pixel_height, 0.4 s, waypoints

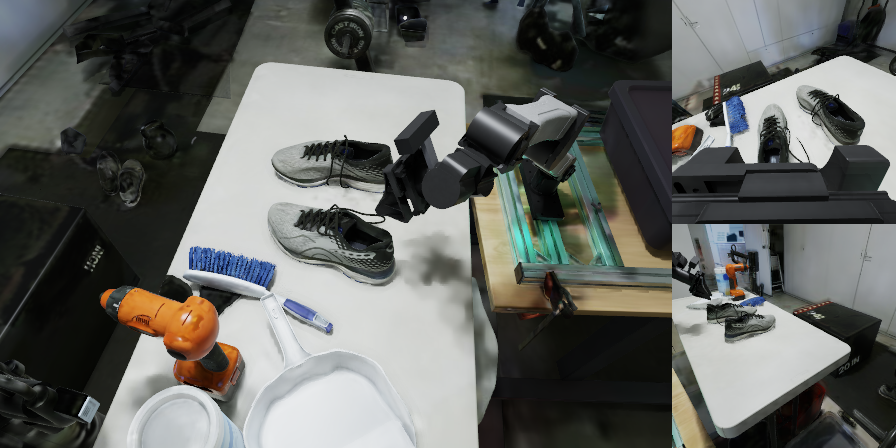R 101 609 484, -73 55 41, 55 11 83, 44. Camera 768, 1 81 58, 100 -1 0

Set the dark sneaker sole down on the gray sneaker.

R387209149504501500500
